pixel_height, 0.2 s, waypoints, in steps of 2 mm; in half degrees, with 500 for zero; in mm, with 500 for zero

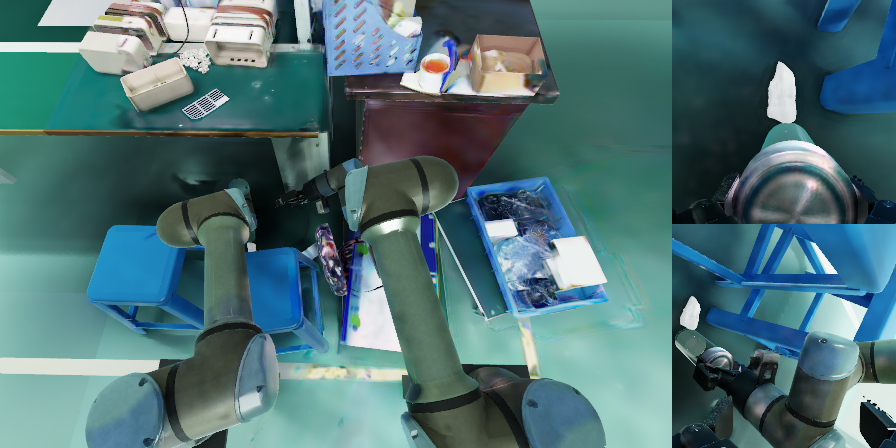R -196 1039 539, -83 55 -11, -46 -78 -42, 87. L -421 1346 600, -17 98 -4, -96 -18 -22, 76. Camera 1531, -1 91 41, 100 1 0

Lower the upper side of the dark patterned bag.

R284204246500500500501 L247225092500500500460
